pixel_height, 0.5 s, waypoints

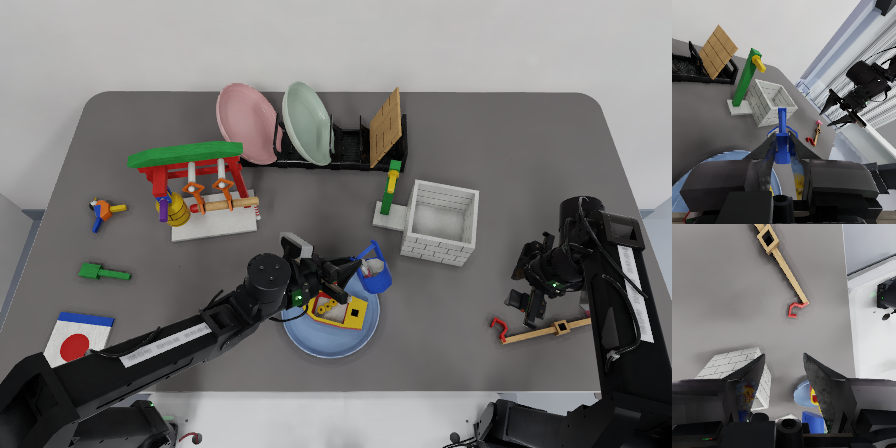R 324 742 243, -17 98 6, -42 -2 -91, 51. L 35 702 277, 82 31 49, 57 -56 -60, 14. Camera 880, 1 89 45, 100 -1 0

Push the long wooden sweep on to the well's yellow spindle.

R556317085498444458501 L277275188522475528486
